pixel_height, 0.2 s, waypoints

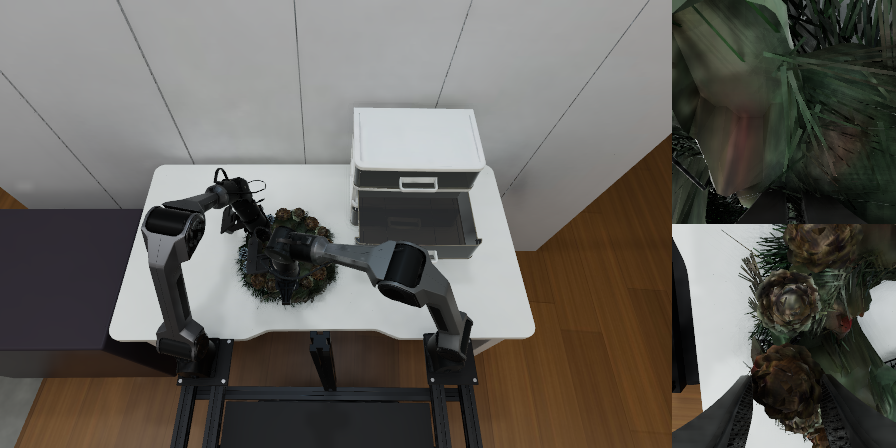R -114 909 345, -4 100 2, -4 -2 100, 36. L -187 990 498, 34 92 -21, -12 27 96, 1. Camera 1040, 1 87 49, 100 -1 0

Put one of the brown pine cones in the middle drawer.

R286270199508500520464 L267250027494502504501
